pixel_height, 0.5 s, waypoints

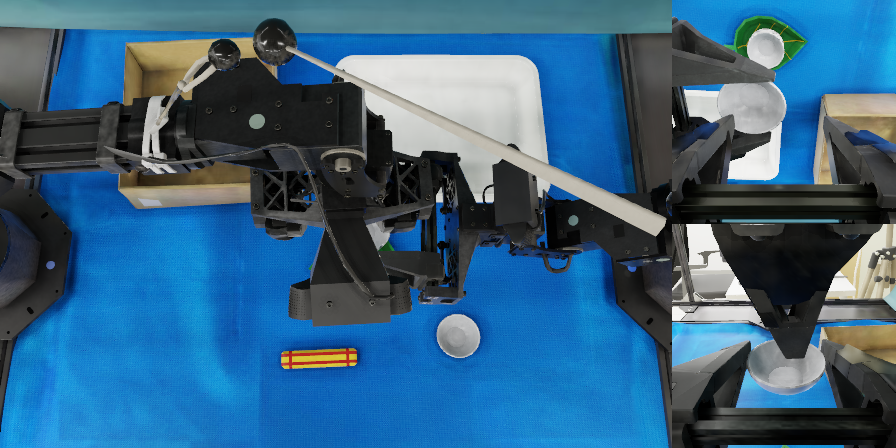R 27 581 168, -100 -1 2, 2 1 100, 53. L 6 557 170, 0 100 0, -100 0 -6, 67. Camera 798, 0 96 28, 100 0 0

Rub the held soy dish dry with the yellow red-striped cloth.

R436211211499507499459 L332253232500471500501
